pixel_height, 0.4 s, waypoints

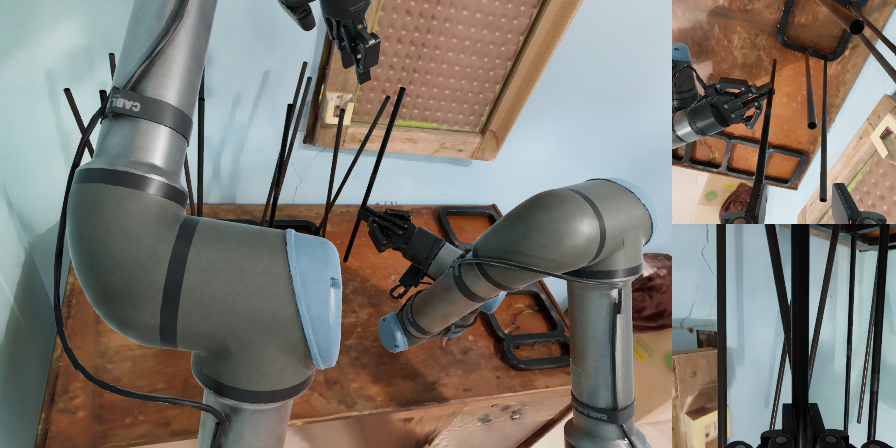R 205 686 752, -83 0 55, -55 0 -83, 11. L 110 369 750, 35 91 20, -50 0 87, 46. Camera 920, 14 69 71, 98 -20 0

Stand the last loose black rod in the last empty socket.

R365213234500500500490 L398080551501481498499
